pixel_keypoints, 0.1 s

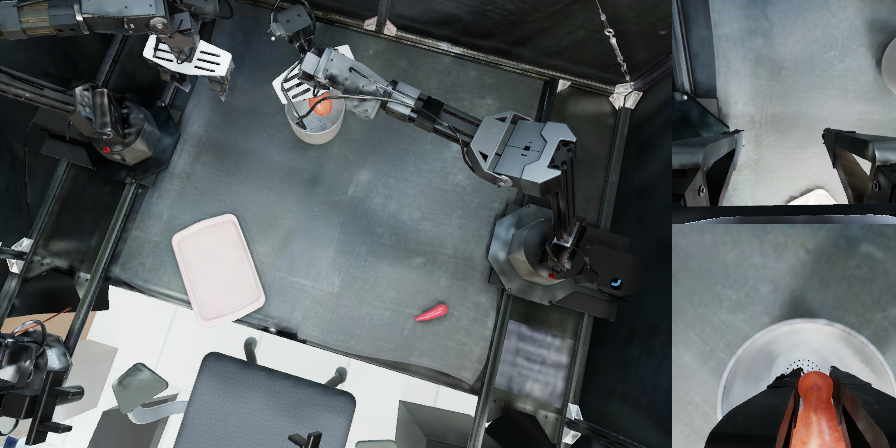R -54 -280 869, -22 -21 95, 88 -47 10, 10. L -256 -261 856, 4 19 98, 96 25 -9, 66. Camera 960, 0 -19 -98

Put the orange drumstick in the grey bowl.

R486307566470315557479309556 L346250500
